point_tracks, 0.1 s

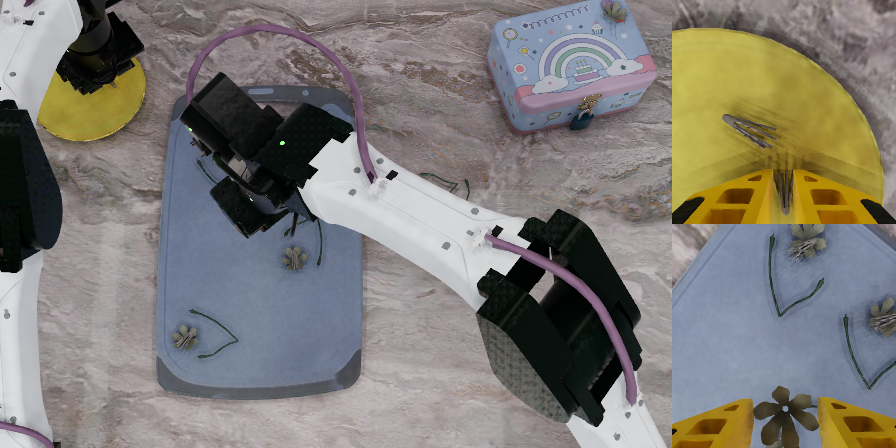R -88 -30 855, -24 9 97, 75 -61 24, 33. L -301 -195 999, -13 17 98, 79 -58 21, 10. Camera 871, -2 -36 -93
0: (274.0, 181.1, 0.739)
1: (238.7, 211.4, 0.849)
2: (275.4, 182.8, 0.862)
10: (88.4, 36.9, 0.882)
11: (115.2, 68.8, 1.002)
12: (95.7, 81.0, 0.996)

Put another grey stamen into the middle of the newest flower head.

0: (244.8, 189.4, 0.739)
1: (213.7, 213.8, 0.849)
2: (246.7, 186.6, 0.860)
10: (88.8, 35.5, 0.875)
11: (114.5, 69.6, 0.995)
12: (97.3, 80.2, 0.989)
